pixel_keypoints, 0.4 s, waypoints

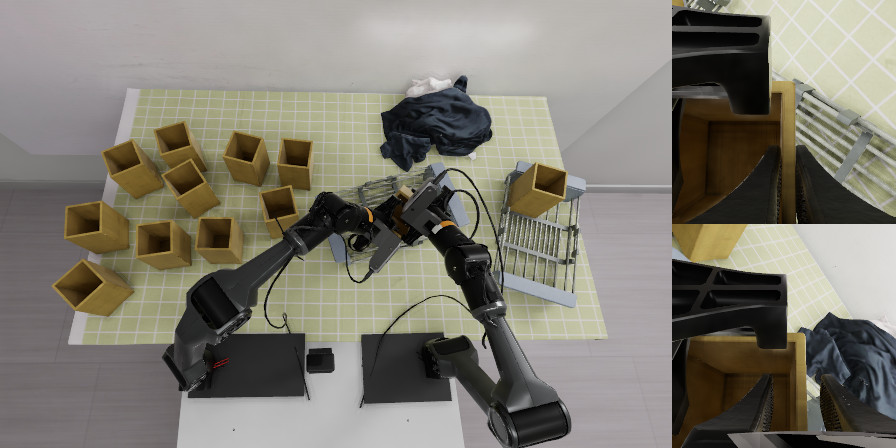R 170 -55 817, -29 -53 80, 57 -76 -30, 30. L 131 12 837, 60 14 79, -57 76 30, 6. Camera 982, 4 -35 -94

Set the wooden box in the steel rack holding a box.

R601506503568474501580452504 L529496500554512499559503501
